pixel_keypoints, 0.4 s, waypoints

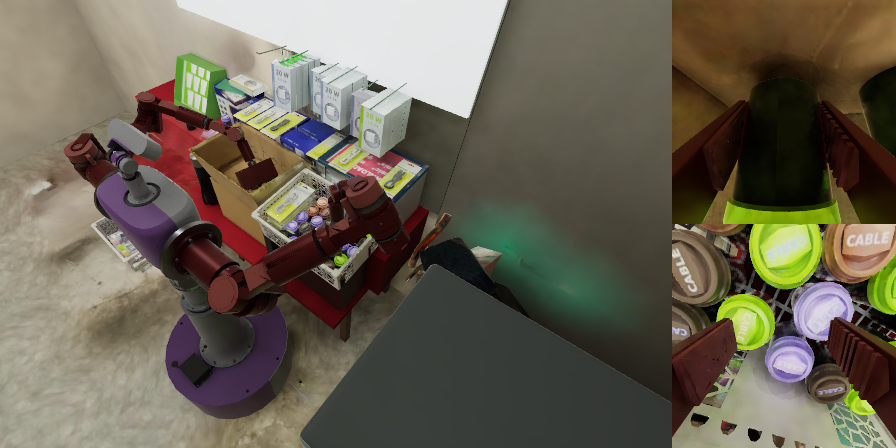R 19 81 1282, 8 59 81, 21 -80 56, 60. L -297 -113 1539, 39 89 25, 79 -46 40, 43. Camera 1137, 0 -65 -76

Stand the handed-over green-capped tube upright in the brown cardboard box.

R503520492502560494505536491 L421425500438459499428466502
